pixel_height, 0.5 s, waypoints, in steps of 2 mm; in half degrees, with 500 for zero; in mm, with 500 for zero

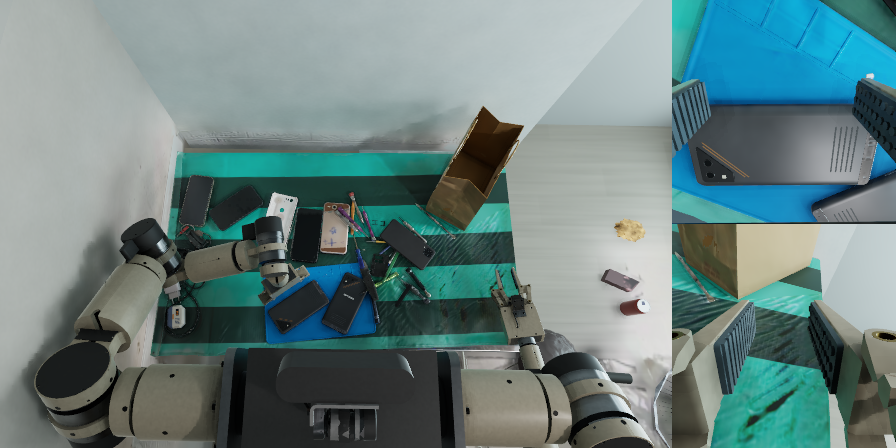R 451 1118 211, -1 38 92, 97 -22 10, 31. L -128 1182 186, -3 100 4, 82 0 57, 76. Camera 1226, 1 95 30, 100 -1 0

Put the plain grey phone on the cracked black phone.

R479258045495516565498 L286288022500500500500
